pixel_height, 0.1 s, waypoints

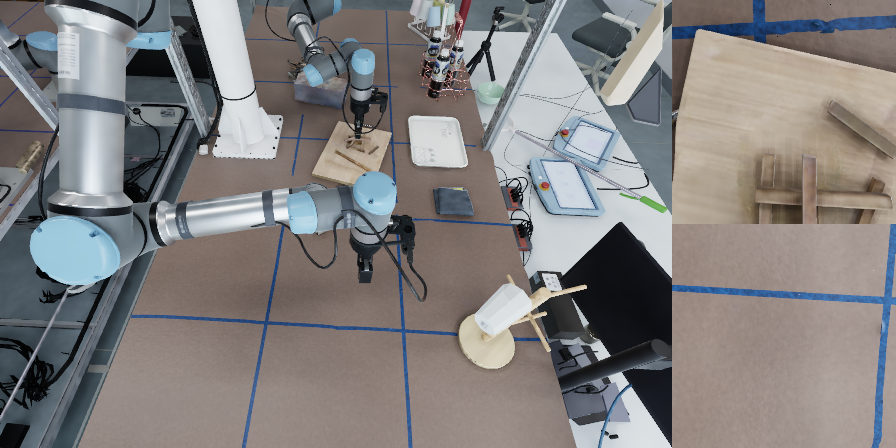R 68 766 422, -1 100 10, 0 10 -100, 88. L 93 921 1092, 0 100 0, -11 0 -99, 30. Camera 990, 0 82 57, 100 0 0

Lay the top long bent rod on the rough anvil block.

L359137048500500500501
